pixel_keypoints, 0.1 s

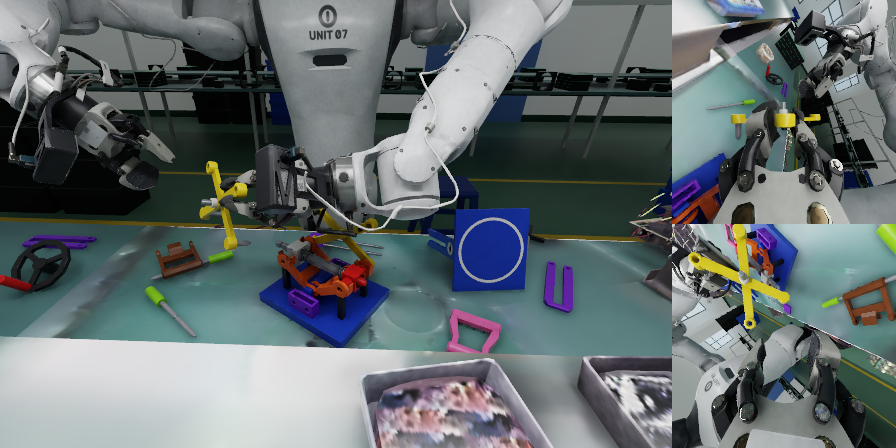R -282 -85 512, 70 58 42, -71 52 48, 59. L -148 -38 445, -99 9 6, -9 -99 13, 15. Camera 394, 0 -87 -49

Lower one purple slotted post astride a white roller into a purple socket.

R244342509331406520304447516 L495446473407459466409480472
